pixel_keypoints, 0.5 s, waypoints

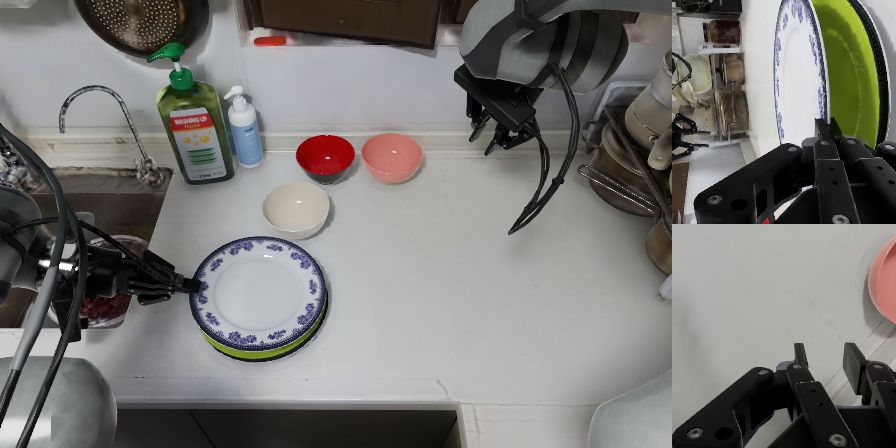R 258 -144 842, -13 51 85, -62 -71 33, 32. L -234 102 782, 96 20 21, -29 62 73, 2. Camera 722, -2 -65 -76

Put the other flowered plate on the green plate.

R676302500658395499635363501 L284580513360607519361590506
